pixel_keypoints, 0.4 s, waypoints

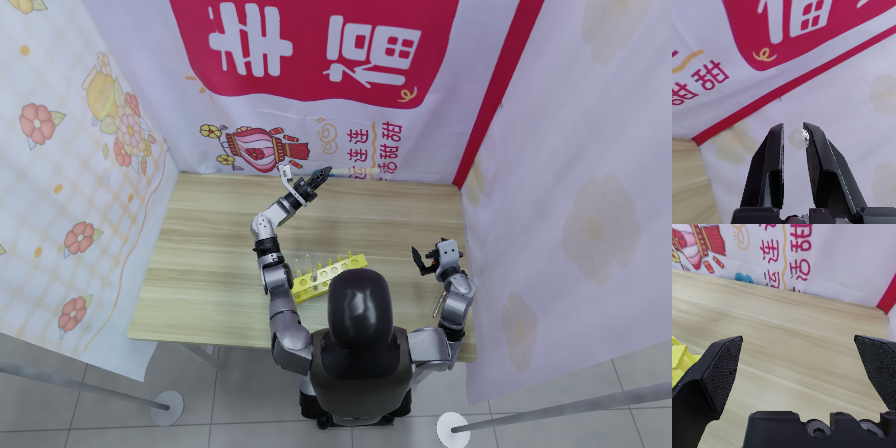R 250 58 1070, -29 -63 72, 95 -26 16, 82. L -22 -141 1011, 75 -66 4, 3 -3 -100, 13. Camera 1137, -1 -50 -87

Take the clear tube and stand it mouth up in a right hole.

R614580500 L456461491491414492491416480
